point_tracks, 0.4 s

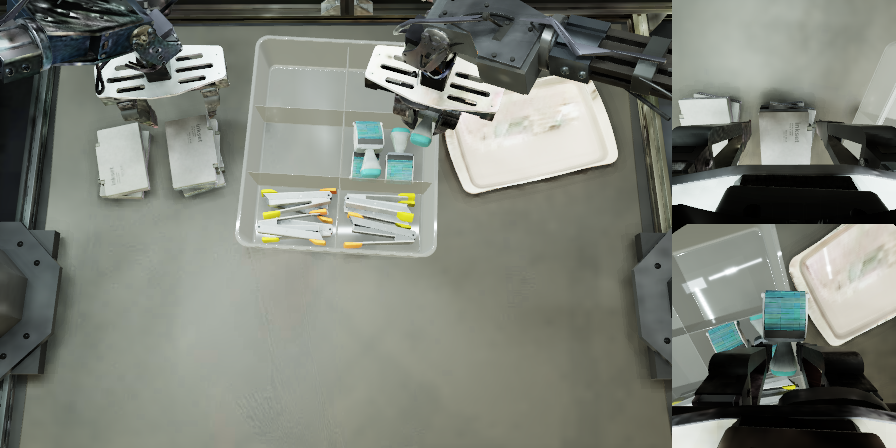R 112 -125 812, 6 28 96, 94 29 -15, 22. L -204 -143 853, 2 24 97, 98 -18 3, 64. Camera 850, -1 -26 -97
0: (433.3, 76.7, 0.697)
1: (409.5, 119.6, 0.815)
2: (441.8, 128.7, 0.809)
10: (154.8, 71.9, 0.737)
11: (212.7, 109.0, 0.855)
12: (149.3, 120.6, 0.852)

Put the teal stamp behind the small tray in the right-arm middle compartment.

0: (409.5, 102.1, 0.685)
1: (397.3, 144.5, 0.801)
2: (413.6, 145.1, 0.800)
10: (155.1, 71.6, 0.737)
11: (213.2, 108.7, 0.855)
12: (149.0, 120.4, 0.852)
